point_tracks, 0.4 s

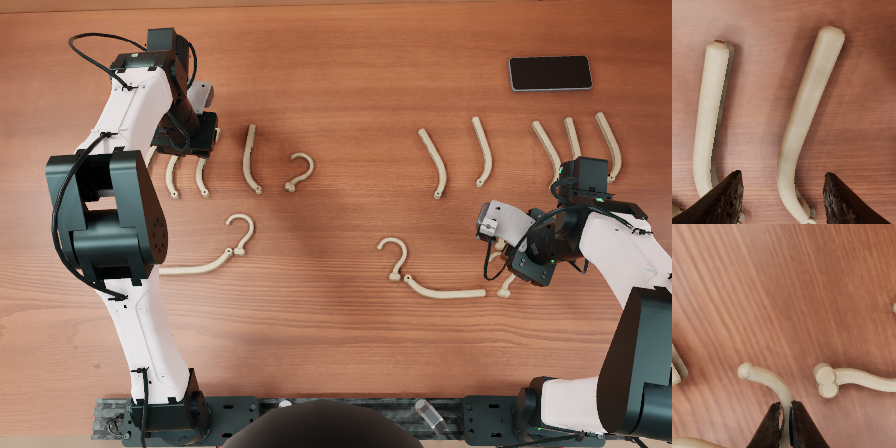R 277 51 912, -25 20 95, 43 -85 30, 7. L -243 -125 980, -1 30 95, 100 10 -2, 39. Camera 930, -3 -31 -95
0: (554.7, 242.6, 0.798)
1: (506.0, 262.8, 0.908)
2: (511.7, 248.3, 0.916)
10: (176.6, 118.2, 0.866)
11: (211.9, 153.1, 0.979)
12: (177.8, 149.9, 0.981)

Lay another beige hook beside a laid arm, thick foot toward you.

0: (560.5, 253.0, 0.801)
1: (509.8, 269.2, 0.911)
2: (513.0, 257.8, 0.916)
10: (180.0, 116.0, 0.878)
11: (215.5, 153.8, 0.989)
12: (183.9, 144.8, 0.996)
